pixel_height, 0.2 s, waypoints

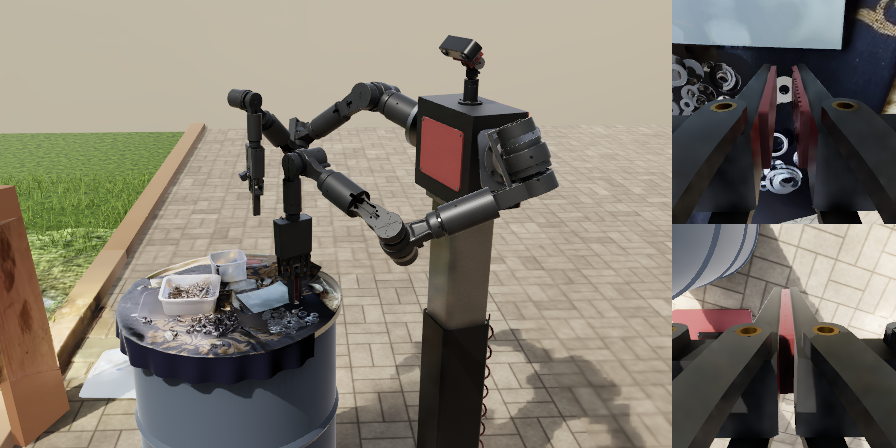R -260 740 2153, -1 100 -1, -34 0 94, 0. L -109 805 1651, 0 100 0, 83 0 55, 9. Camera 838, 0 34 94, 100 0 0

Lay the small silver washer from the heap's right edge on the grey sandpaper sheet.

R257211098500501499500 L295295037500500500497
